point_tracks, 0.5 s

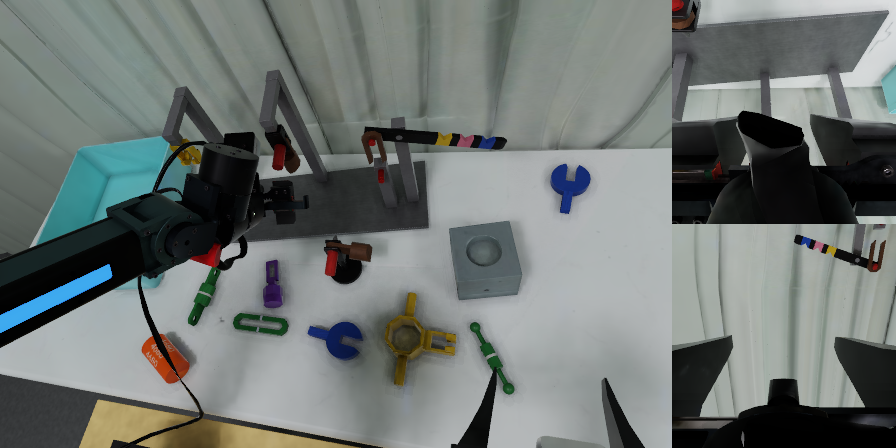R 185 144 386, 18 -85 50, -95 -2 30, 85. L -110 -42 686, 17 -24 95, -98 2 18, 54. Camera 705, -26 -49 -84
0: (557.4, 556.8, 0.326)
1: (616.5, 397.6, 0.370)
2: (484.5, 381.1, 0.402)
10: (235.0, 214.2, 0.571)
11: (242.7, 197.8, 0.692)
12: (287.9, 196.3, 0.679)

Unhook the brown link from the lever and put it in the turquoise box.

0: (557.4, 556.8, 0.326)
1: (616.6, 397.6, 0.370)
2: (484.6, 381.0, 0.402)
10: (281.1, 210.1, 0.545)
11: (279.4, 187.7, 0.664)
12: (328.0, 184.6, 0.650)
